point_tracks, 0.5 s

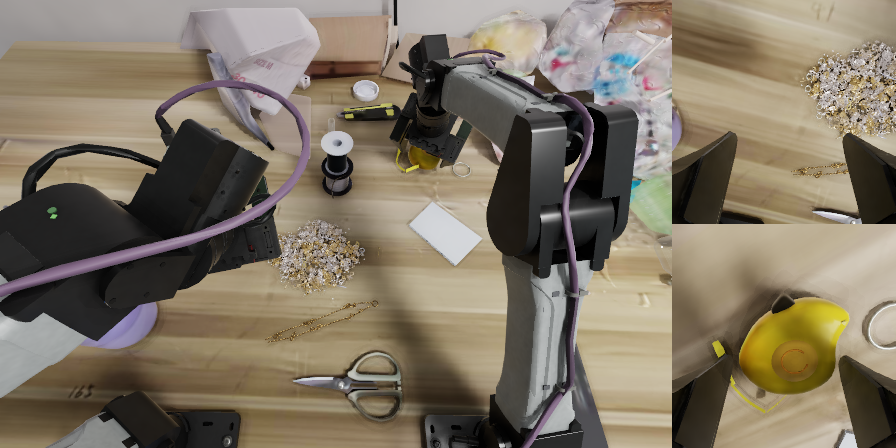R 192 -155 687, 26 6 96, 86 44 -26, 86. L -147 26 437, -14 -17 98, 98 -18 11, 87. Camera 554, 0 -48 -88
0: (424.1, 135.0, 0.572)
1: (401.4, 144.2, 0.701)
2: (446.6, 162.7, 0.673)
10: (208.7, 269.5, 0.320)
11: (269.2, 235.7, 0.443)
12: (191.2, 250.3, 0.431)

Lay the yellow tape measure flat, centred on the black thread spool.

0: (424.6, 136.4, 0.575)
1: (400.9, 145.0, 0.704)
2: (446.3, 163.6, 0.678)
10: (208.7, 269.4, 0.320)
11: (269.2, 235.5, 0.443)
12: (191.2, 250.1, 0.431)
